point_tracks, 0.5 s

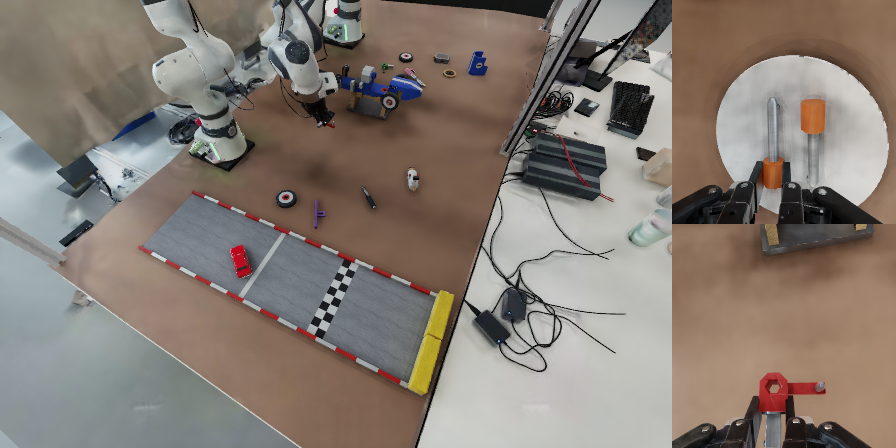R -54 -398 1171, 16 22 96, 85 46 -24, 24. L -127 -701 1486, 29 56 77, -84 -24 49, 18. Camera 869, -2 -56 -83
0: (315.2, 102.5, 1.055)
1: (317.3, 119.2, 1.176)
2: (326.9, 123.5, 1.165)
10: (300.9, 57.1, 1.393)
11: (307.0, 81.3, 1.495)
12: (313.3, 81.3, 1.476)

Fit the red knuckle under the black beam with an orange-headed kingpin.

0: (317.2, 88.0, 1.087)
1: (322.8, 106.5, 1.205)
2: (327.1, 108.1, 1.199)
10: (300.9, 57.1, 1.393)
11: (308.5, 81.3, 1.490)
12: (311.8, 81.3, 1.481)
